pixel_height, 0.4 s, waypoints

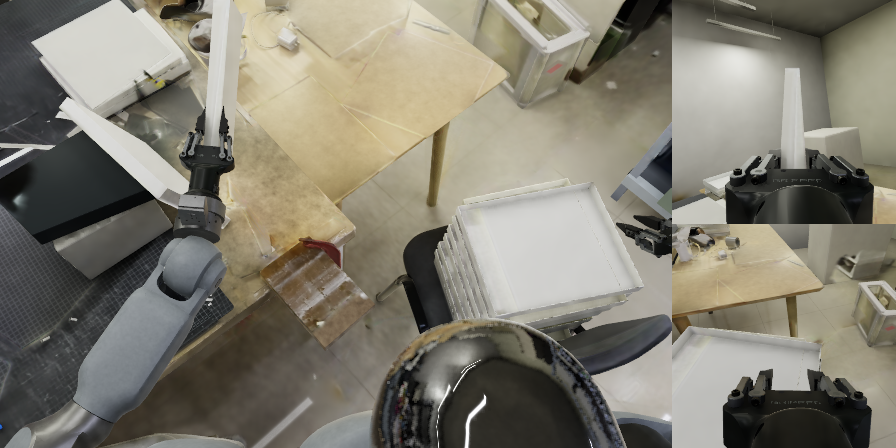R 584 968 537, -35 60 72, 91 5 41, 42. L -218 776 658, 4 -11 99, 99 12 -2, 28. Camera 1115, 0 88 48, 100 0 0

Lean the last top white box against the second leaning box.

R635231124498515496501 L179106325475471469472
